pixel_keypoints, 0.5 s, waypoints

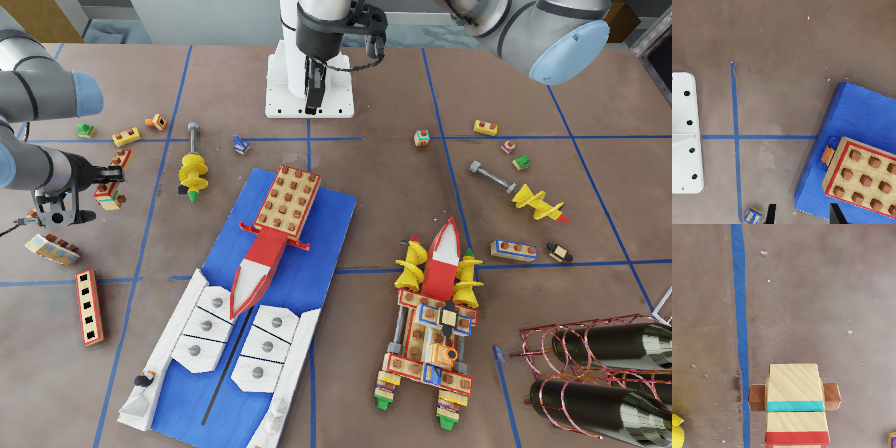R -514 -105 701, -10 -7 99, -99 9 -9, 32. L -50 -243 601, -18 42 89, 5 91 -42, 47. Camera 705, 5 -42 -91

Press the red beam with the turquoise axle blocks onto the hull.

R266369434325400432318394447 L483230500475337498475296502
